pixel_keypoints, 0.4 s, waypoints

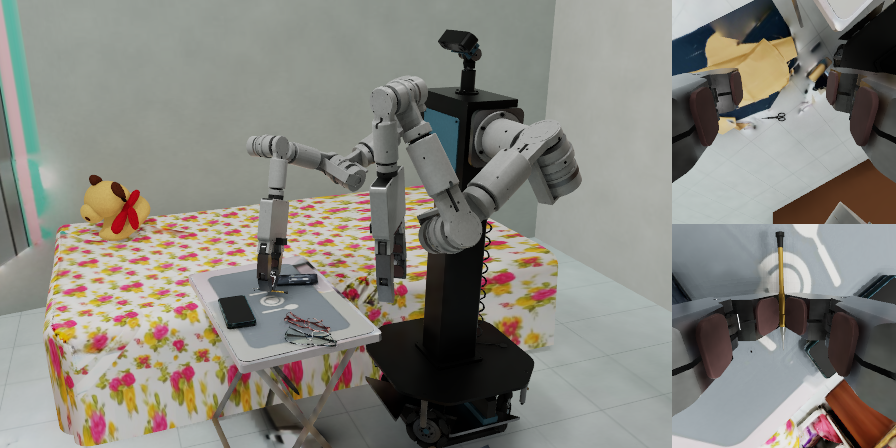R -211 205 1937, -9 100 0, -28 -2 -96, 13. L 137 148 1515, 8 92 39, 36 -39 85, 102. Camera 881, 0 -94 -34

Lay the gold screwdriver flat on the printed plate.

R437544499435602501430603497 L554524500562580489551604511
